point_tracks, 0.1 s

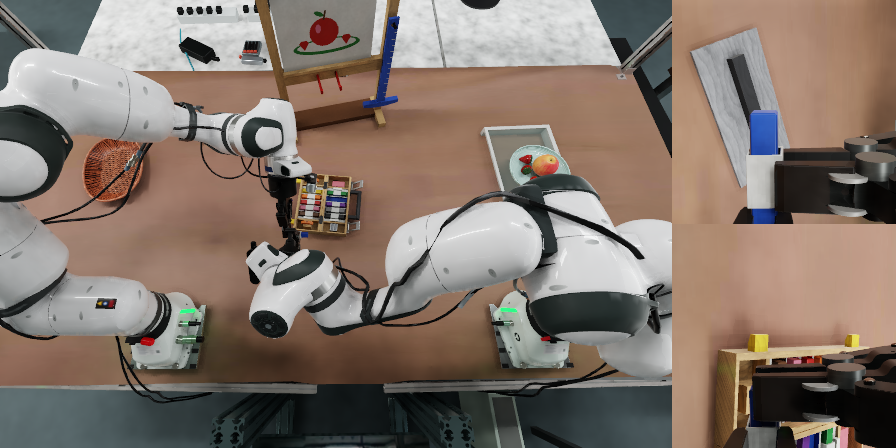R -115 39 833, 0 -40 92, -2 -92 -40, 17. L -143 24 846, 1 92 40, 0 40 -92, 12. Camera 928, -1 -36 -93
0: (289.7, 259.0, 0.723)
1: (296.4, 243.3, 0.840)
2: (295.4, 231.8, 0.826)
10: (283.4, 192.8, 0.798)
11: (286.1, 234.7, 0.831)
12: (287.8, 229.9, 0.861)

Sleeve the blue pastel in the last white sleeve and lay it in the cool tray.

0: (289.8, 259.0, 0.723)
1: (296.2, 240.7, 0.837)
2: (295.7, 234.4, 0.829)
10: (283.1, 192.8, 0.798)
11: (285.8, 235.7, 0.825)
12: (288.2, 228.9, 0.867)
